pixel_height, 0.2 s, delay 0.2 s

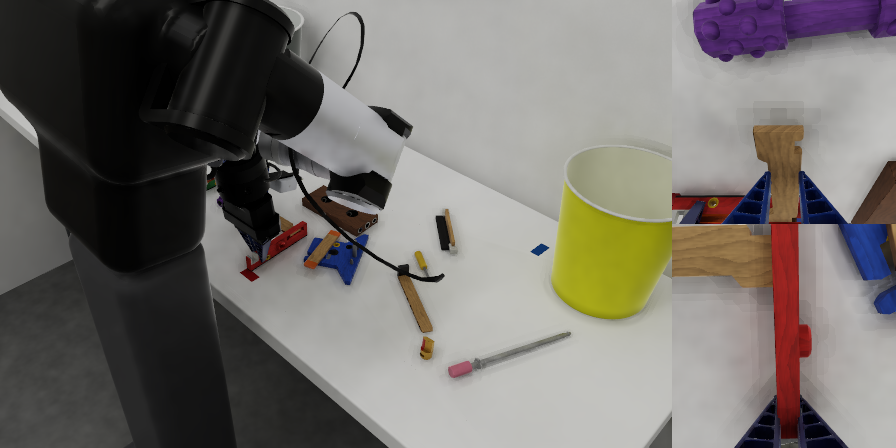R -145 804 926, 12 98 13, 73 0 -69, 12. L -157 786 1059, 25 94 -24, 68 0 73, 21. Camera 822, -1 62 78, 100 1 0

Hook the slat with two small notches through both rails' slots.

R261256018500500500488 L263207036500500500487
